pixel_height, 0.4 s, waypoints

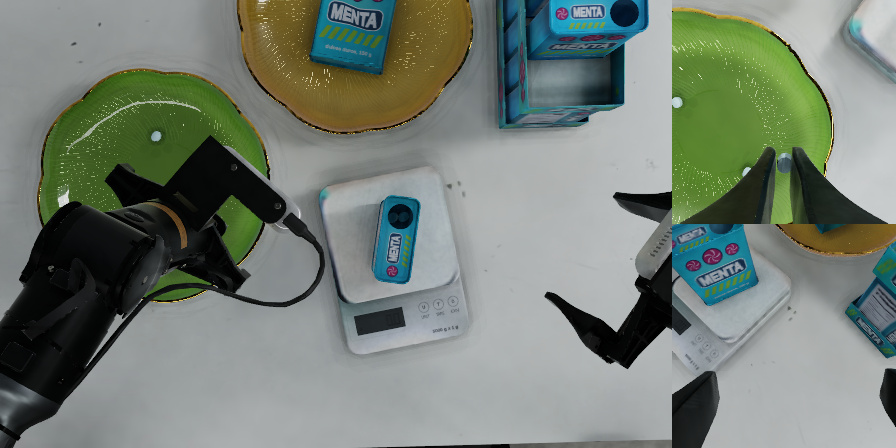R 213 647 -23, -53 77 35, 56 2 83, 99. L -140 684 7, 10 99 11, 74 0 -67, 8. Camera 805, -2 100 0, 100 2 0

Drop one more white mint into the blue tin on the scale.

R594252158500500500501 L350218175513511486496
